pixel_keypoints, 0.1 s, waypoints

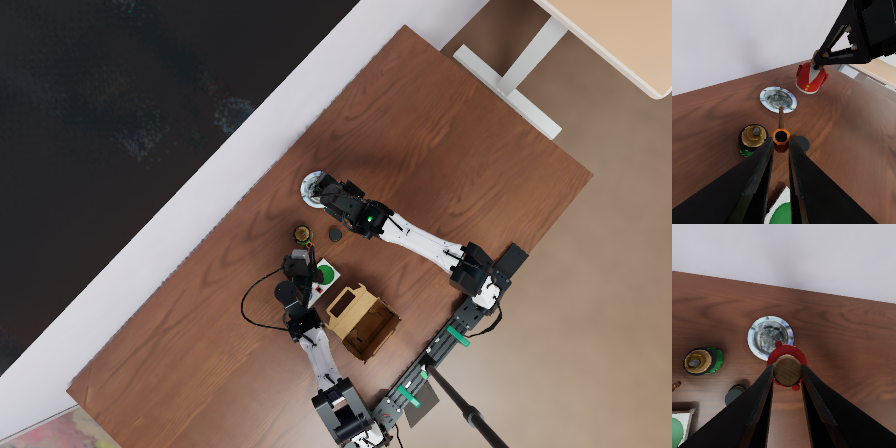R -4 -92 1195, -33 -40 85, 63 -76 -11, 29. L -77 73 1216, 16 -86 49, 96 2 -27, 15. Camera 1345, -1 -13 -99

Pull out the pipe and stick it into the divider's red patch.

R515473499495458499503442500 L465596497477537498471537494
